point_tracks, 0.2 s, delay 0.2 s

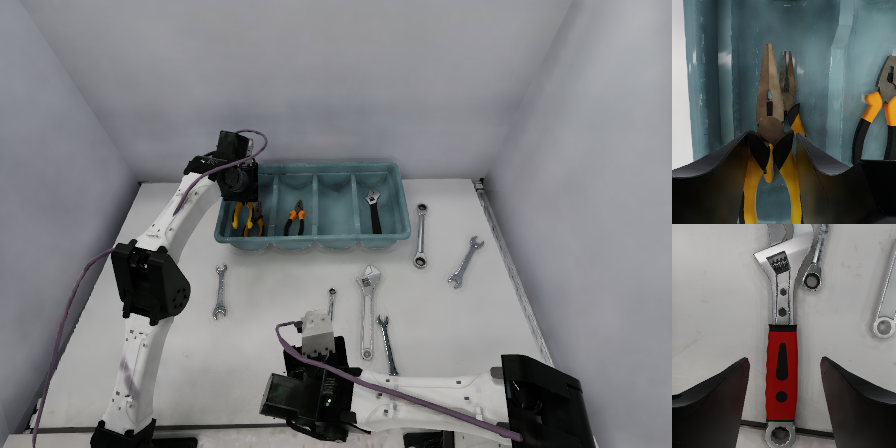R -35 292 687, -13 -12 98, 98 -16 11, 60. L -249 -73 927, -6 -3 100, 100 0 6, 39. Camera 799, 0 -62 -79
0: (324.3, 405.9, 0.569)
1: (299.4, 371.5, 0.683)
2: (338.0, 363.4, 0.691)
10: (235.0, 194.9, 0.808)
11: (256.4, 197.5, 0.929)
12: (234.5, 197.4, 0.926)

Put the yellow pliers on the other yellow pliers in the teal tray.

0: (324.2, 406.7, 0.601)
1: (302.1, 370.9, 0.716)
2: (339.0, 364.7, 0.722)
10: (234.8, 192.3, 0.805)
11: (249.5, 193.2, 0.925)
12: (242.1, 193.3, 0.924)
